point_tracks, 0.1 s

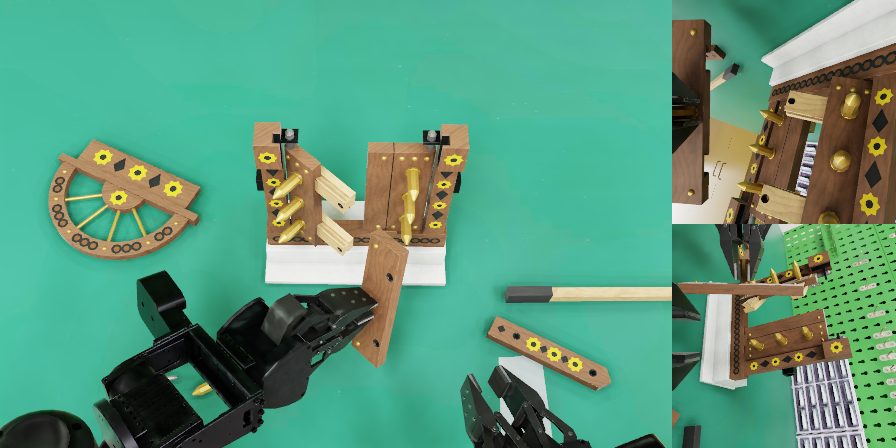R 138 151 729, -37 -69 62, 92 -17 36, 25. L 20 79 754, 76 -34 56, 10 -78 -62, 10. Camera 832, 0 -50 -86
0: (558.4, 507.7, 0.654)
1: (465.7, 394.7, 0.721)
2: (507.2, 382.6, 0.737)
10: (253.1, 362.4, 0.687)
11: (358.5, 295.9, 0.744)
12: (354.7, 318.6, 0.763)

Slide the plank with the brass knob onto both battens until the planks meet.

0: (603.6, 481.0, 0.638)
1: (500.2, 377.4, 0.713)
2: (543.1, 361.3, 0.726)
10: (254.3, 370.5, 0.698)
11: (354.6, 296.1, 0.752)
12: (352.8, 309.3, 0.766)
